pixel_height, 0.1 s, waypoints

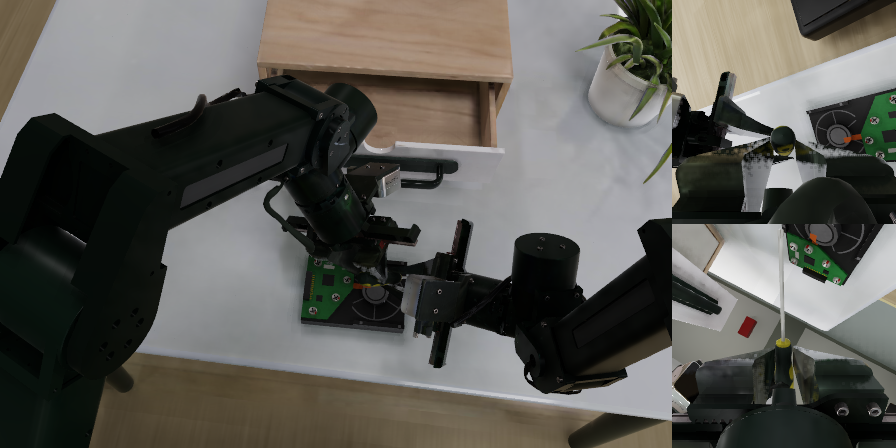R 75 660 254, -85 36 39, -18 48 -86, 17. L 51 630 247, 44 84 -31, -77 53 36, 19. Camera 817, 1 90 44, 100 -1 0

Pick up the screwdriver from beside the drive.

R392278157500501500483 L374274187501500501481
